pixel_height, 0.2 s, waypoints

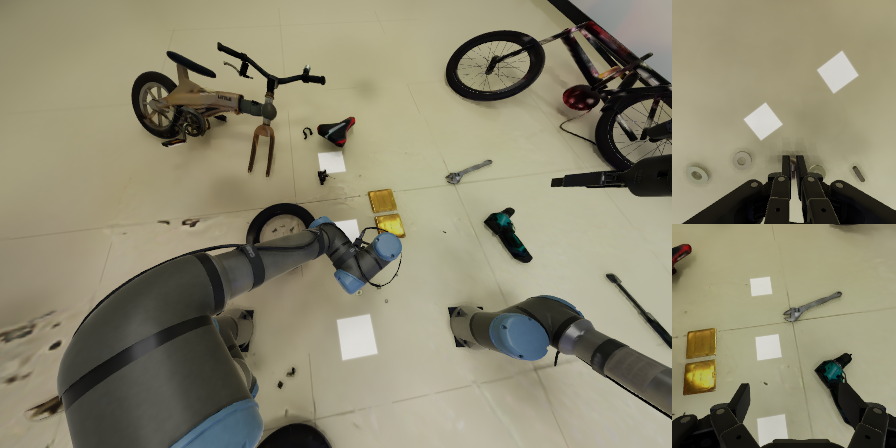R 600 386 272, 1 87 48, 100 -2 1, 87. L 150 787 124, -1 100 0, 48 1 88, 9. Camera 807, 3 93 37, 100 -3 0

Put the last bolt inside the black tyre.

R570183422500500500501 L367264058500501499491
